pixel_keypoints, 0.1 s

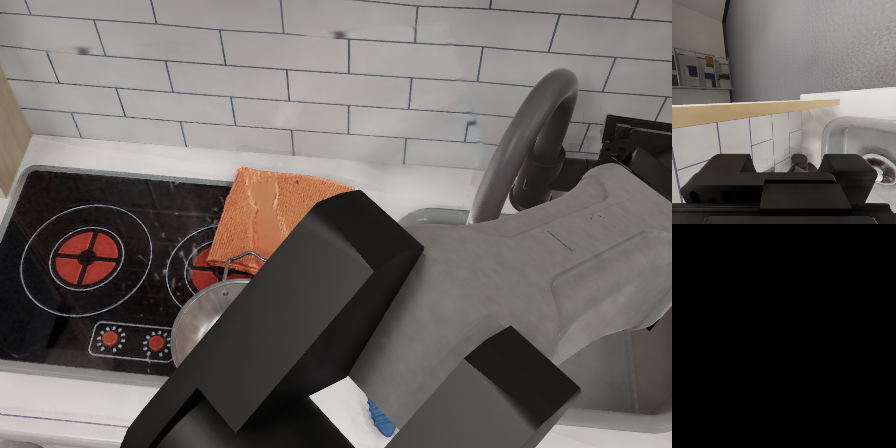R 211 -54 645, 29 -27 92, -10 95 31, 31. Camera 586, 0 -56 -83

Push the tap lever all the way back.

R766430505771332504757433505
